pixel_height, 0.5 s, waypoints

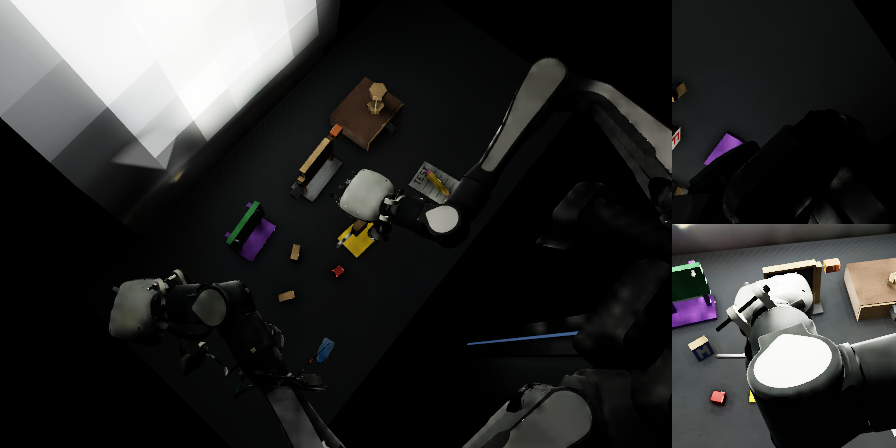R 53 901 272, -41 82 -40, -69 1 72, 37, tips -48 -103 66, -48 -40 72, -30 -74 2, -42 -74 -12, -52 -71 -29. L -296 803 84, -2 98 18, -100 0 -9, 29, tips 11 -97 78, 11 -42 79, 18 -73 14, 36 -72 6, 55 -70 -2. Camera 1011, 0 96 29, 100 0 0

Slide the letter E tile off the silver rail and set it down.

R363223110500500500463t500511497i500490497 L171308208500500500507t500501500i500500500
